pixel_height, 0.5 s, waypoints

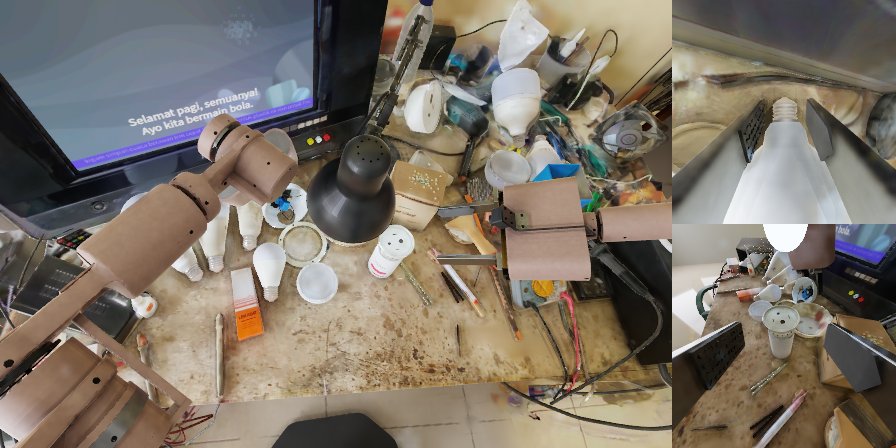R 239 516 249, -83 54 13, 14 -2 99, 77. L -60 654 411, 11 91 39, 77 -33 55, 41. Camera 683, 10 89 45, 99 -11 0

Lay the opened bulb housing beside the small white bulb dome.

R447235167500500500501 L267186113505525497483
